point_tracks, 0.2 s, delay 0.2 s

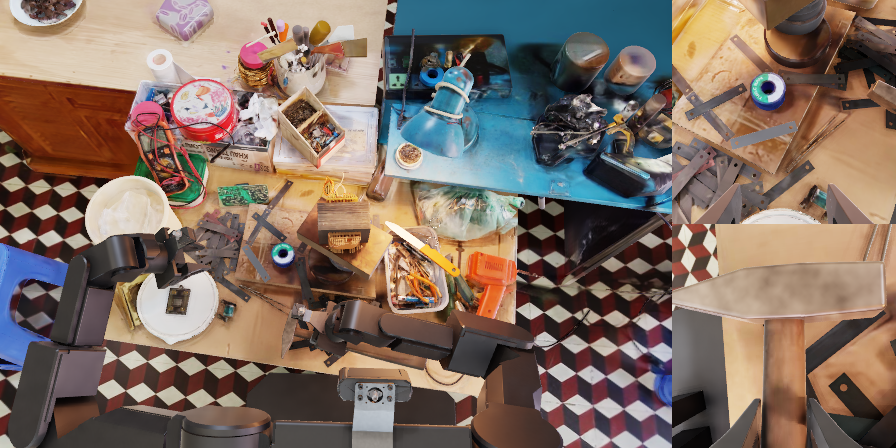R -43 248 1168, -49 35 80, 24 -83 51, 23. L -269 68 1058, 66 5 75, 32 88 -34, 42. Camera 1267, 1 -35 -93
0: (343.7, 325.6, 1.072)
1: (313.8, 345.3, 1.157)
2: (318.8, 327.3, 1.179)
10: (145.7, 258.0, 0.968)
11: (205.1, 272.4, 1.047)
12: (197.9, 244.2, 1.069)

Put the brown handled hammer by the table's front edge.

0: (314.5, 324.0, 1.100)
1: (288.7, 338.4, 1.191)
2: (291.2, 329.9, 1.201)
10: (145.8, 258.0, 0.968)
11: (205.2, 272.4, 1.047)
12: (198.0, 244.3, 1.068)
